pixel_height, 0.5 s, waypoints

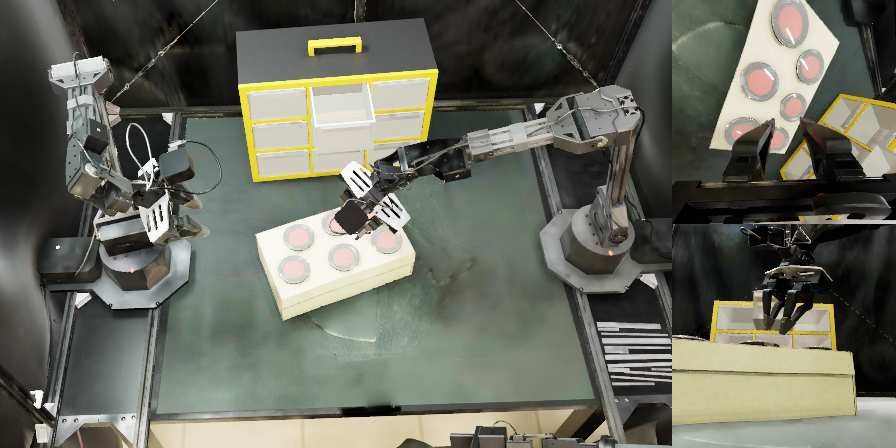R 37 1116 766, -40 91 11, -70 -38 60, 43. L -233 1000 682, 68 72 17, -27 2 96, 61. Camera 1264, 0 83 56, 100 0 0

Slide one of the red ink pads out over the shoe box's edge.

R344223148510461479499 L201218268502500499500
